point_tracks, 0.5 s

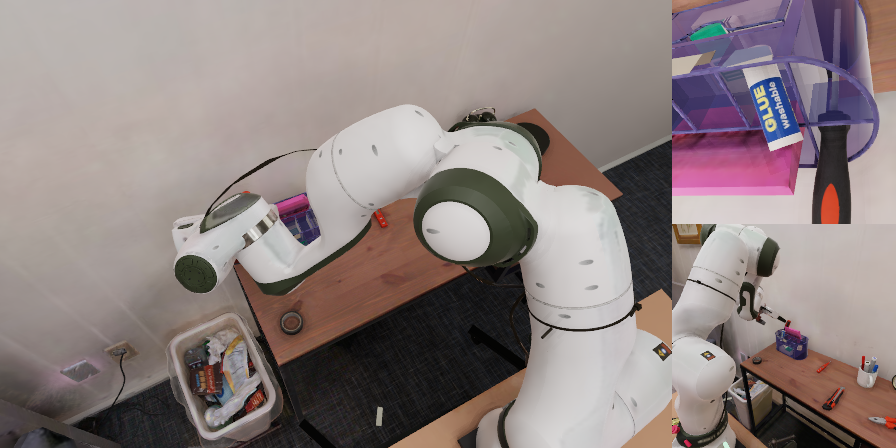R -208 -38 1043, 6 -31 95, -98 14 11, 36. Camera 1031, 0 -53 -85
0: (226.1, 223.7, 0.929)
1: (253.5, 204.7, 1.040)
2: (229.1, 208.4, 1.046)

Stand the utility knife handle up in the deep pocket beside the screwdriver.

0: (231.0, 227.5, 0.879)
1: (263.1, 211.7, 0.990)
2: (237.4, 209.9, 0.996)
